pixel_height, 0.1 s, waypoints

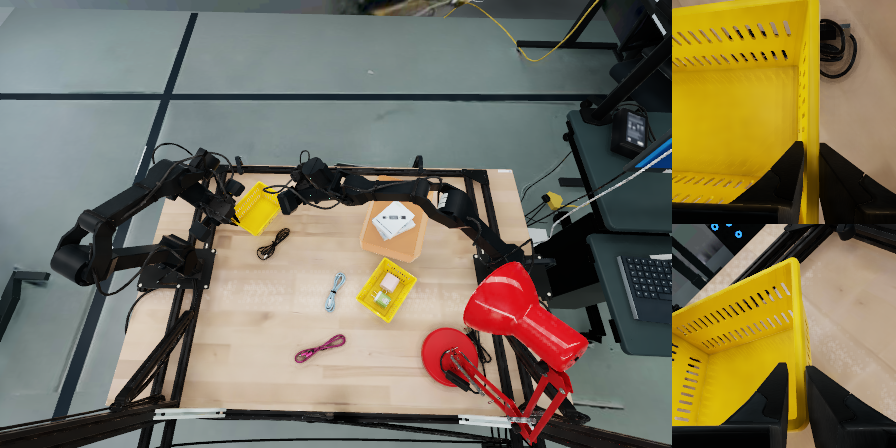R -162 820 479, -85 49 20, 47 51 72, 6. L -298 817 390, 43 90 -11, -54 16 -82, 6. Camera 928, 0 91 42, 100 0 0

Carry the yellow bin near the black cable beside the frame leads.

R286200116499500502494 L237228118500500499494
